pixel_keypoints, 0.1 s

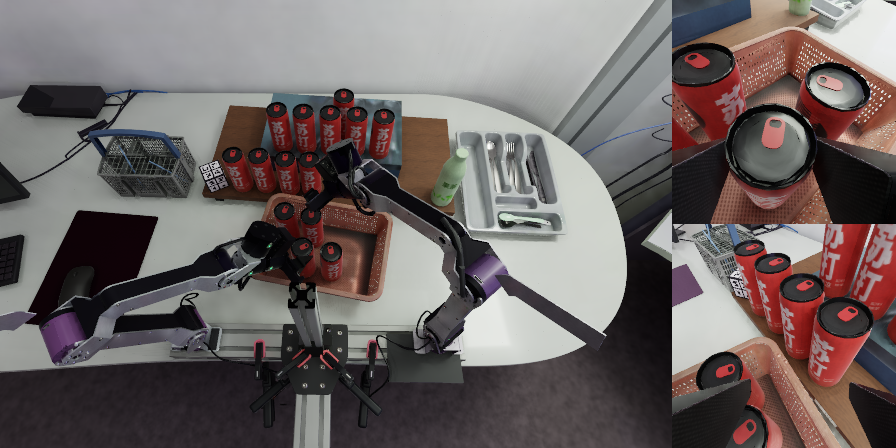R -43 -96 889, -51 -9 86, 69 -64 34, 74. L -83 65 883, 59 -9 80, 62 69 -38, 55. Camera 940, 0 -47 -88

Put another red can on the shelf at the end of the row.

R510452508470471507499434510 L424541461466535473458521456
